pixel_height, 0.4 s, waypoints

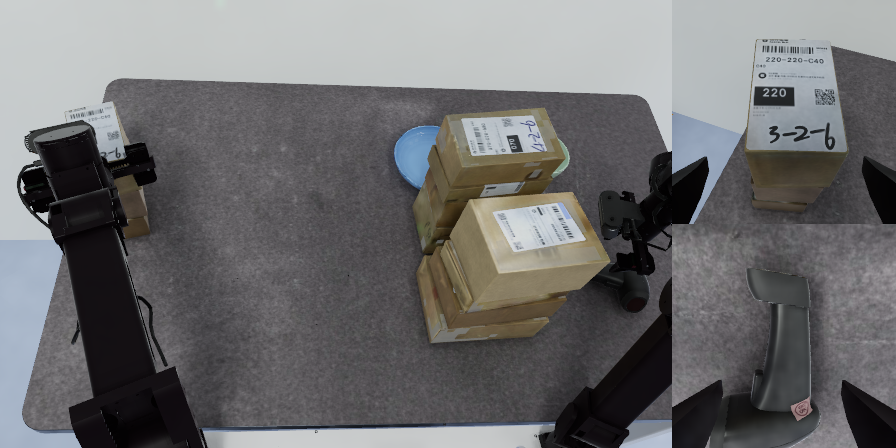R 620 806 494, 0 100 0, 17 0 99, 72. L -291 651 497, -30 57 77, 92 -5 39, 90. Camera 911, 9 84 54, 99 -11 0

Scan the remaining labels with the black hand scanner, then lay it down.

R591270023500504500499 L095166260500500500501
